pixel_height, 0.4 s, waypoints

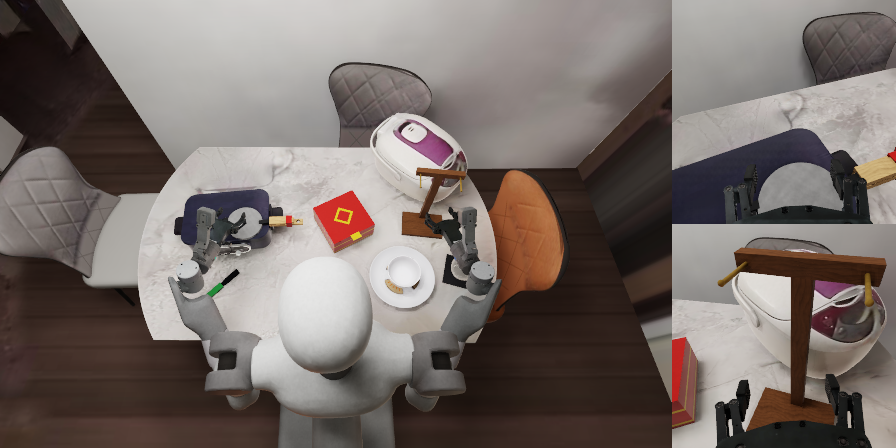R 325 985 556, -22 28 94, 97 -2 23, 70. L -342 987 560, 23 27 93, 97 3 -24, 70. Camera 1202, -1 88 47, 100 1 0

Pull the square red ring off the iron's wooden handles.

R422216208499472483500 L247217208510505536494
